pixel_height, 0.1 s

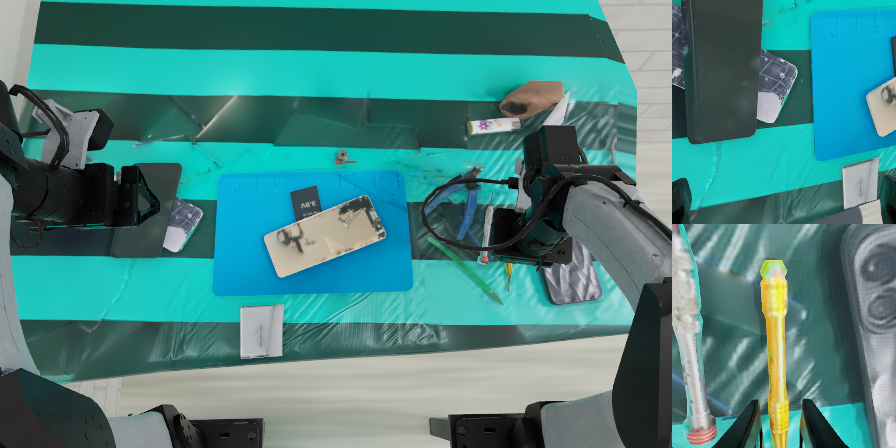R 258 794 214, 0 100 0, 99 0 -13, 20. L -266 645 231, 26 95 19, 96 -26 -4, 92. Camera 814, 0 95 31, 100 0 0

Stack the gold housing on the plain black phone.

R517250038501501502501 L150209159500517506501
